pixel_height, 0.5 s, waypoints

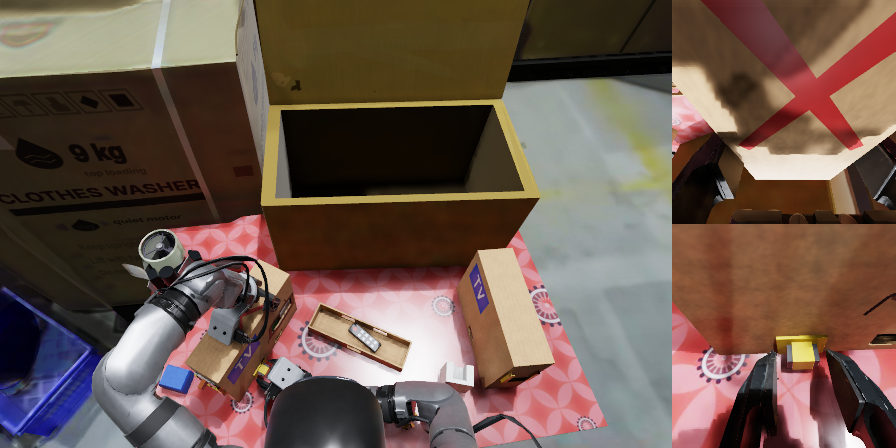R -148 879 213, -81 39 44, 48 0 88, 38. L -153 741 323, 17 93 33, -88 0 47, 72. Camera 899, 0 83 55, 100 0 0

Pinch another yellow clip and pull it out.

R265371018500500501462 L259295158500500500459
